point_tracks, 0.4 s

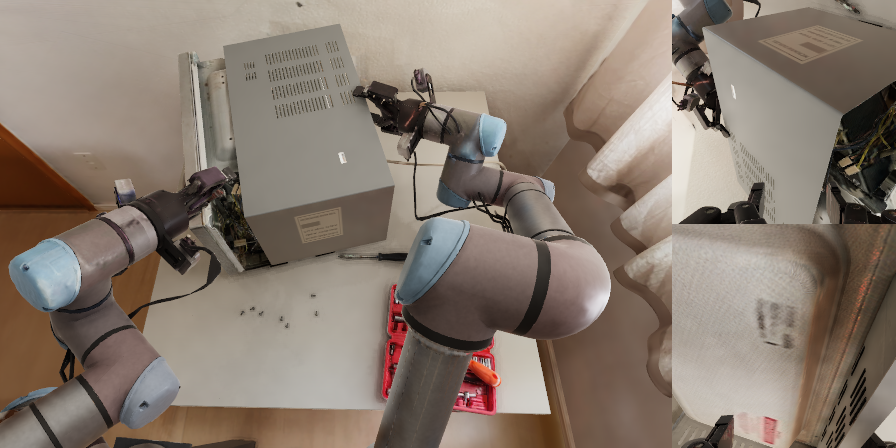R 55 -279 891, -83 -36 43, -30 -36 -88, 88. L -202 -72 682, 46 -45 77, -60 48 64, 51. Camera 915, -4 -45 -89
0: (406.8, 115.5, 0.839)
1: (365.2, 117.3, 0.938)
2: (353.6, 87.6, 0.843)
10: (168.5, 212.6, 0.590)
11: (214.1, 194.0, 0.705)
12: (230.4, 171.8, 0.659)

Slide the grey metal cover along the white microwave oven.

0: (406.8, 118.4, 0.850)
1: (366.1, 120.0, 0.950)
2: (354.5, 90.6, 0.856)
10: (168.5, 212.4, 0.590)
11: (214.1, 193.9, 0.705)
12: (230.5, 171.6, 0.659)
